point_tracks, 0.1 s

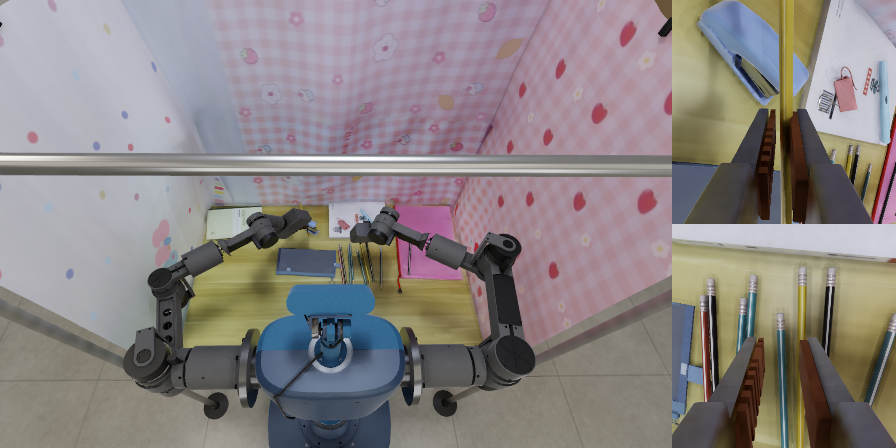R 103 64 1289, -19 32 93, 98 -3 21, 15. L -118 8 1316, 44 7 89, 78 -53 -34, 6. Camera 1196, 2 -56 -83
0: (372.9, 231.7, 1.178)
1: (359.1, 241.3, 1.285)
2: (368.0, 240.9, 1.293)
10: (287.4, 224.0, 1.209)
11: (307.7, 224.4, 1.312)
12: (302.7, 228.0, 1.321)

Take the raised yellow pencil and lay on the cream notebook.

0: (368.3, 236.4, 1.200)
1: (358.8, 244.8, 1.312)
2: (367.6, 243.6, 1.316)
10: (275.6, 221.8, 1.211)
11: (292.1, 223.8, 1.323)
12: (288.0, 226.7, 1.327)
